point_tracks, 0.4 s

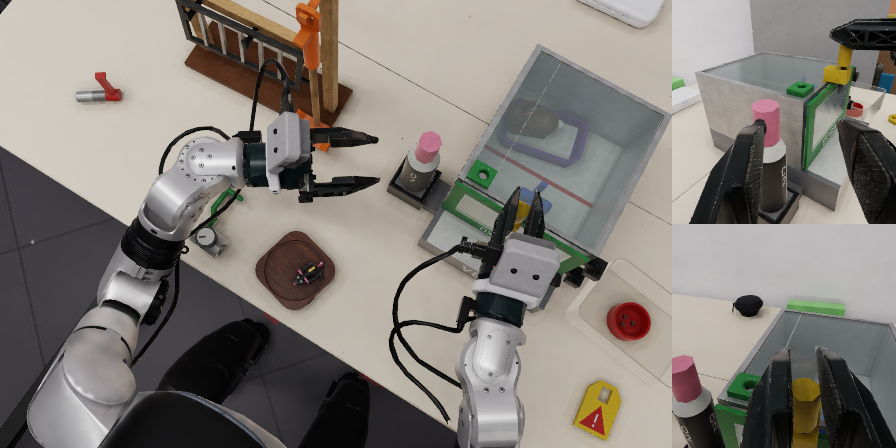R 197 -25 649, 29 -93 24, 96 27 -11, 15. L 35 -70 690, 100 -4 1, 4 97 -23, 42. Camera 849, 0 -24 -97
0: (499.4, 310.3, 0.620)
1: (508.8, 195.1, 0.651)
2: (542.5, 204.2, 0.647)
10: (259.6, 165.1, 0.689)
11: (369.6, 187.2, 0.683)
12: (366.4, 134.2, 0.697)

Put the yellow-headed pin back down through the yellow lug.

0: (496.9, 310.0, 0.626)
1: (513.0, 197.7, 0.656)
2: (531.9, 202.7, 0.654)
10: (259.6, 164.9, 0.689)
11: (369.7, 187.3, 0.683)
12: (366.5, 133.8, 0.697)
